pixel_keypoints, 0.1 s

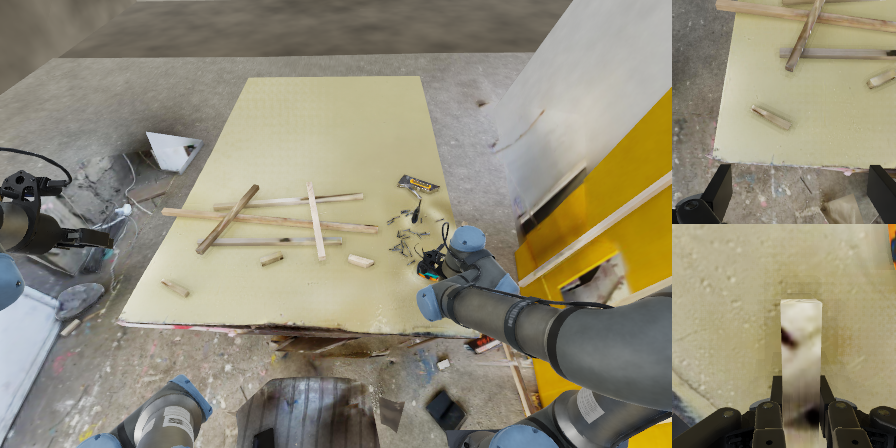R 334 247 1005, 3 69 72, 69 -54 49, 23. L -519 44 683, 4 21 98, 100 -3 -3, 87. Camera 951, -3 -65 -76

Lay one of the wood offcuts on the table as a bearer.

R618574464607611473611604462
